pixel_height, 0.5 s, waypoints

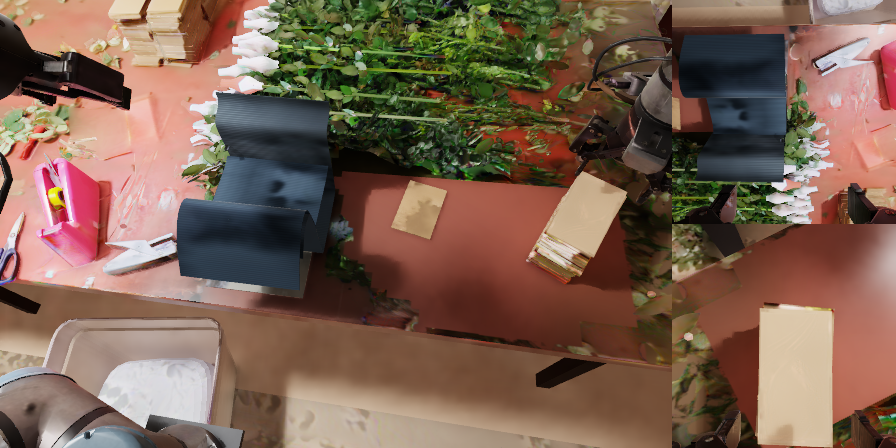R 368 595 377, 0 100 0, -80 0 59, 88. L -307 328 356, 9 88 47, -98 0 18, 87. Camera 757, -8 87 48, 100 9 0

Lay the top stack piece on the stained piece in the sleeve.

R587212115500500500500
